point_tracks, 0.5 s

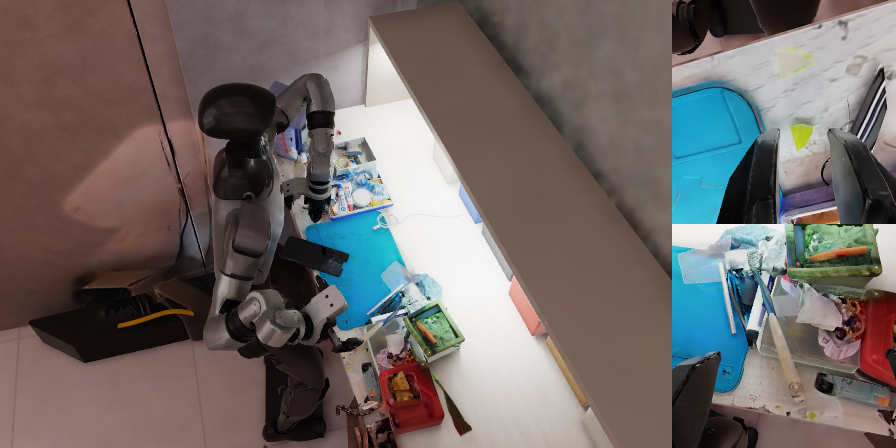R 23 191 1179, 72 7 70, 46 70 -55, 81. L -52 -21 1525, -10 59 80, 0 -80 60, 22. Camera 1196, 0 -62 -78
0: (300.9, 326.7, 1.096)
1: (336.1, 303.6, 1.207)
2: (361.0, 345.4, 1.151)
10: (318.9, 184.1, 1.429)
11: (315.2, 208.8, 1.537)
12: (314.9, 222.2, 1.512)

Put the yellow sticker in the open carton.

0: (300.9, 326.8, 1.095)
1: (336.1, 303.7, 1.207)
2: (361.1, 345.5, 1.151)
10: (318.7, 184.7, 1.431)
11: (314.8, 212.9, 1.532)
12: (314.7, 219.3, 1.520)
